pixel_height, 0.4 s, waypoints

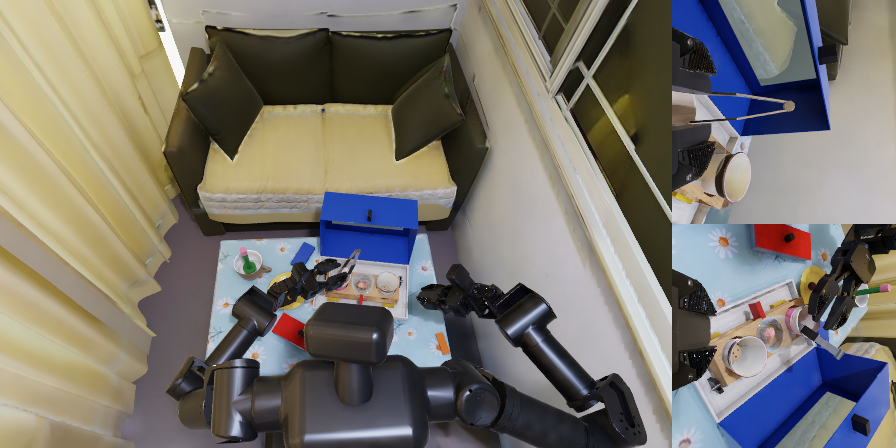R 269 1144 487, -61 70 38, 54 1 84, 0. L 23 1227 615, 81 27 52, 54 0 -84, 28. Camera 1392, 1 84 55, 100 -1 0

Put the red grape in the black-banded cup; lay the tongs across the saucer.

R423296248500500500500 L340269172500500500499
